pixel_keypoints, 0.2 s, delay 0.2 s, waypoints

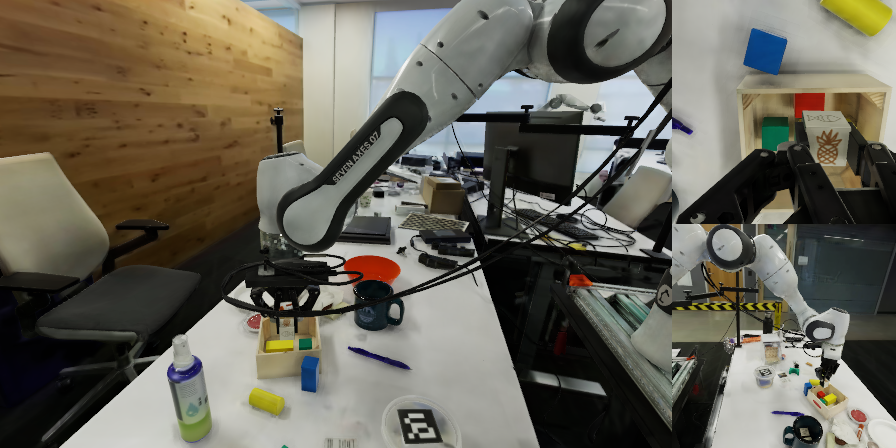R -100 209 664, -1 95 33, -99 3 -13, 31. Camera 523, 1 -94 -33

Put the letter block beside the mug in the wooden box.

R446589510454665508444665514
